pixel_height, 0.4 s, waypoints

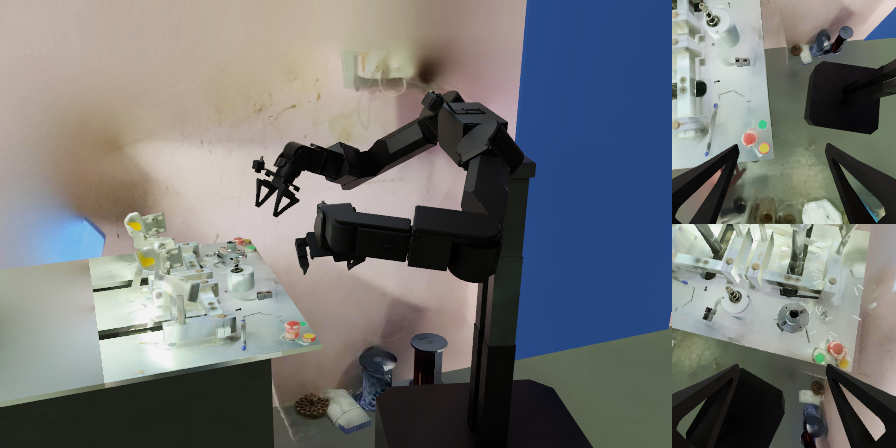R -188 658 1930, -48 82 -32, -55 1 83, 99. L -21 656 1516, -14 86 49, 97 1 25, 99. Base. Camera 812, 0 34 94, 100 0 0

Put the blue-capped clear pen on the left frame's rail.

R268208154 L327267156500500500500 B519503493
